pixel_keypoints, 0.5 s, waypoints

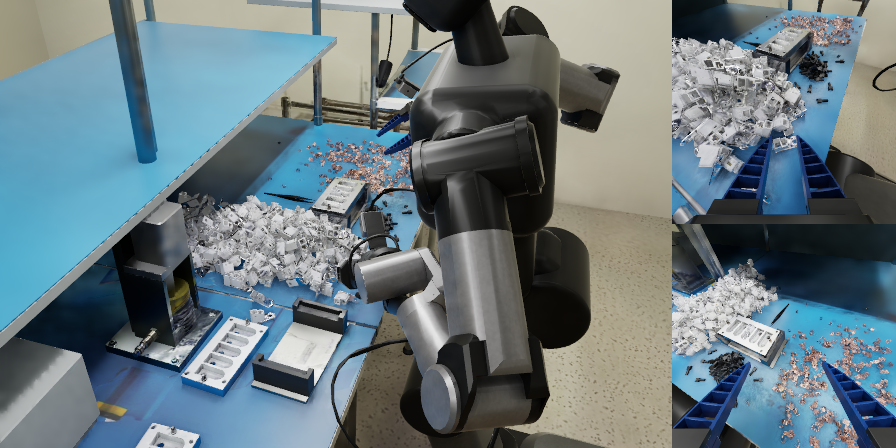R 123 -200 1475, -80 55 23, -11 -52 85, 102. L 53 94 1200, -15 5 99, 98 -10 16, 35. Camera 755, 0 -84 -54

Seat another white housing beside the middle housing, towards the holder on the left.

L537578503538572502513576503
